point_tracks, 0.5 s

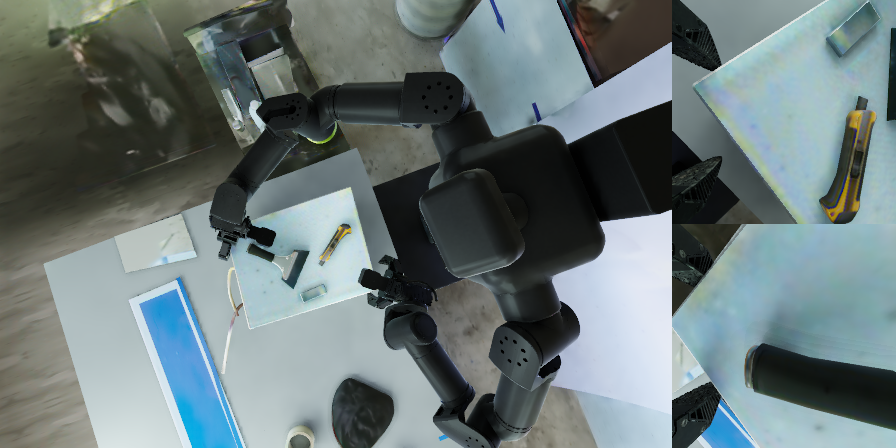R -333 52 1189, -22 24 94, -28 91 -30, 94. L 116 168 1167, -32 -5 95, 35 -93 7, 95. Camera 1345, 0 -9 -100
0: (231.7, 231.7, 1.076)
1: (239.8, 223.9, 1.207)
2: (227.0, 256.5, 1.172)
10: (390.0, 284.7, 1.053)
11: (378.7, 259.9, 1.170)
12: (366.4, 293.9, 1.163)

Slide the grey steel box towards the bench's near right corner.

0: (234.5, 238.0, 1.070)
1: (242.0, 230.8, 1.201)
2: (231.3, 264.0, 1.164)
10: (394.2, 282.3, 1.048)
11: (383.6, 254.2, 1.159)
12: (368.8, 286.8, 1.161)
